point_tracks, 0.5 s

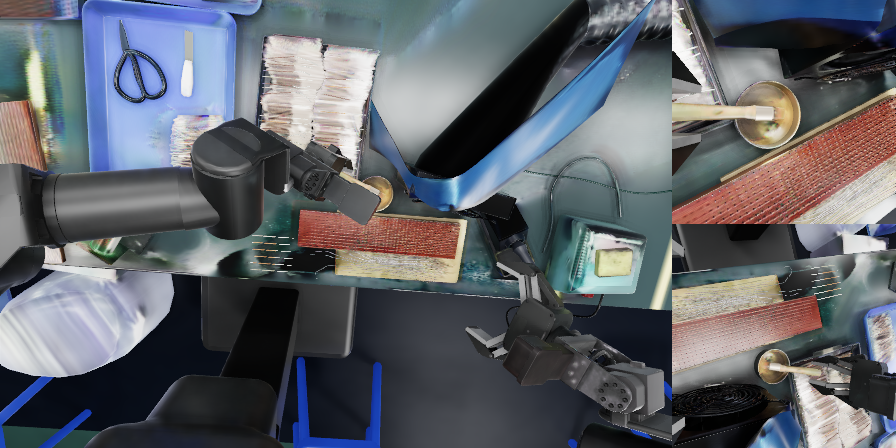R 219 105 611, -52 -39 76, 33 -91 -24, 104. L 6 -87 731, 36 -3 93, -48 85 22, 31. Camera 797, 1 25 -97
0: (553.0, 340.5, 0.519)
1: (463.2, 327.1, 0.625)
2: (497.1, 256.4, 0.596)
10: (311.9, 170.3, 0.619)
11: (332.8, 188.5, 0.736)
12: (346.2, 164.2, 0.725)

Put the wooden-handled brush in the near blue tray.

0: (552.9, 340.6, 0.519)
1: (463.1, 327.4, 0.625)
2: (497.2, 256.3, 0.596)
10: (316.1, 171.3, 0.635)
11: (335.9, 188.7, 0.752)
12: (349.0, 165.3, 0.741)
